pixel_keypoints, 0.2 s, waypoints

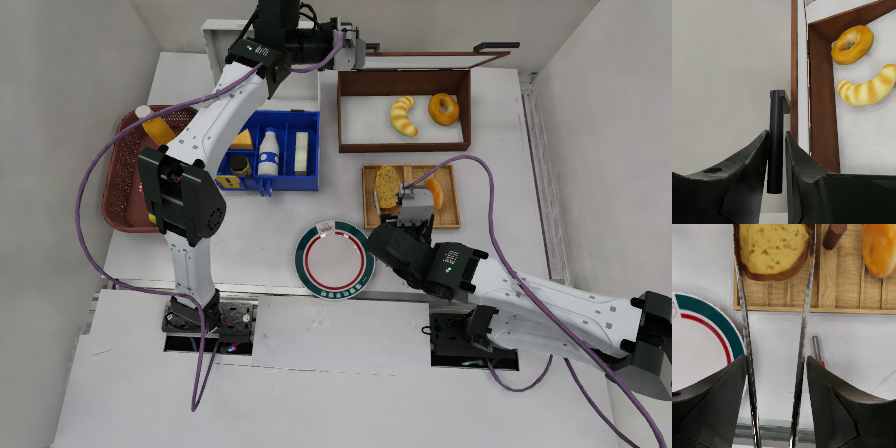R 136 24 741, -4 -48 87, 100 -3 2, 49. L 46 -353 670, 92 -19 34, 1 88 47, 11. Camera 839, 2 -31 -95

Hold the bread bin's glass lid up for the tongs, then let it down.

R570559526546517527569516528 L466235498523246498523224502
